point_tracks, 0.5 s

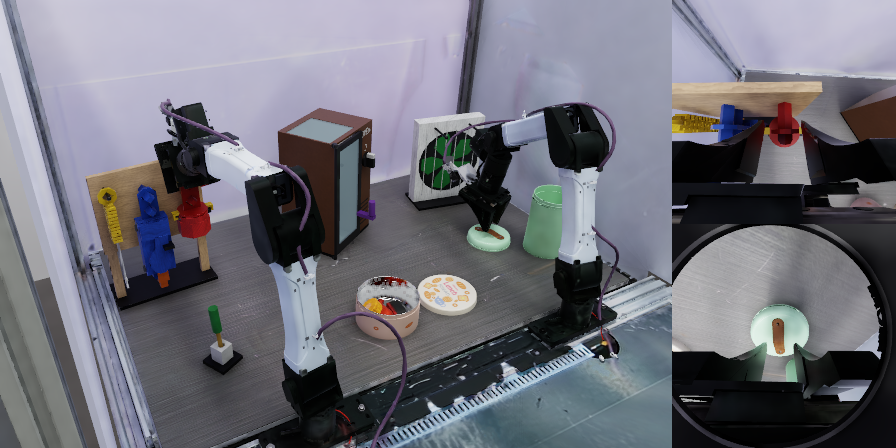R 400 -4 1542, -14 76 63, 68 -39 62, 45. L -320 -88 1258, -45 1 89, 86 -27 43, 55. Camera 853, 0 -85 -52
0: (504.1, 185.3, 1.466)
1: (483.0, 227.2, 1.521)
2: (495.9, 217.5, 1.562)
10: (198.9, 178.1, 1.150)
11: (202.4, 178.4, 1.274)
12: (168.0, 186.7, 1.241)

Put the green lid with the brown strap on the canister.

0: (503.1, 192.4, 1.475)
1: (482.0, 234.1, 1.529)
2: (494.4, 224.4, 1.570)
10: (217.6, 202.1, 1.111)
11: (222.9, 208.1, 1.236)
12: (187.3, 217.2, 1.204)
